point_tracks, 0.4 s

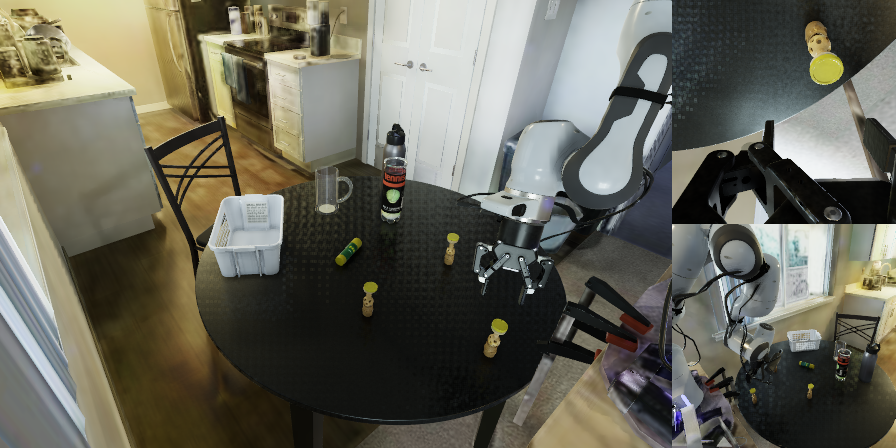R 336 147 775, -14 96 25, 94 21 -27, 69. Camera 722, 1 -84 -55
0: (517.6, 240.5, 0.745)
1: (479.0, 290.8, 0.787)
2: (525.5, 302.4, 0.763)

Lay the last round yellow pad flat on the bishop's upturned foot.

0: (527.4, 232.2, 0.727)
1: (489.0, 285.0, 0.769)
2: (537.0, 295.5, 0.745)
